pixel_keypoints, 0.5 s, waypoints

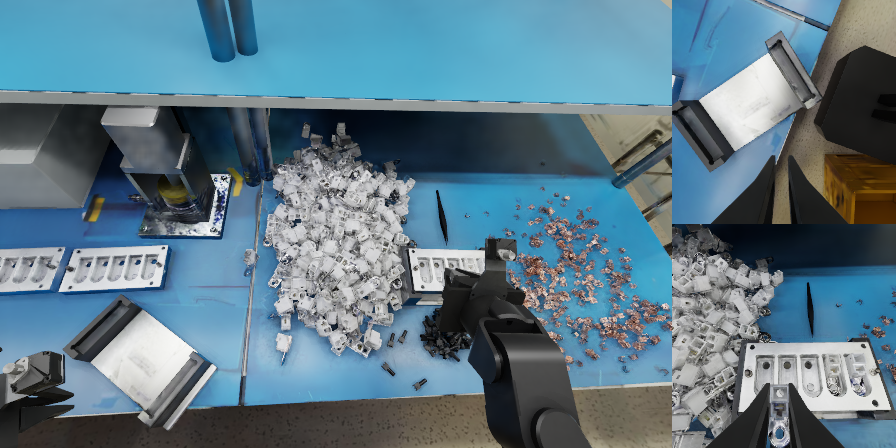R 182 79 480, -5 -38 92, 100 5 8, 13. L -306 199 343, 24 37 90, 41 80 -44, 9. Camera 553, 8 -50 -86

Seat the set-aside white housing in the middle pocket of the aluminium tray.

R679620549630549536642549534 L101805500224793497224745503
